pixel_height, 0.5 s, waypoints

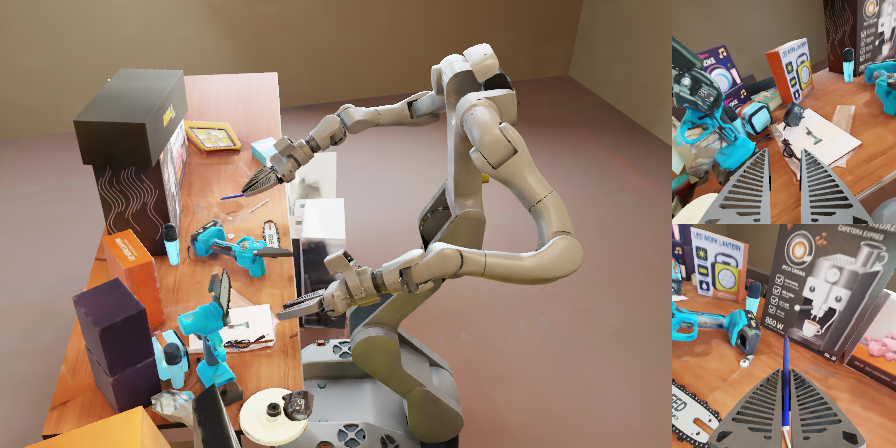R -280 1134 1836, -81 45 -38, -52 -25 82, 8. L -119 1099 1237, -89 45 10, 25 28 93, 41. Base. Camera 1228, 0 56 83, 100 0 0

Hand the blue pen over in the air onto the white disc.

R250201126518439517492 L276271157478551507500 B500500500
